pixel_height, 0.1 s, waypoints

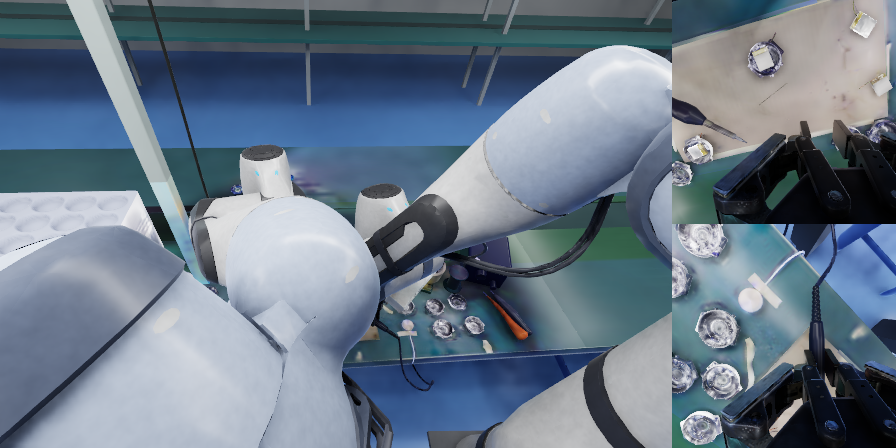R 112 688 385, 7 99 -15, -64 -8 -76, 16. L -113 641 465, -1 100 0, -99 -1 13, 30. Camera 742, 3 70 71, 100 -4 0

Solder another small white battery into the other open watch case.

R368322029508495500484 L275279102500486499501
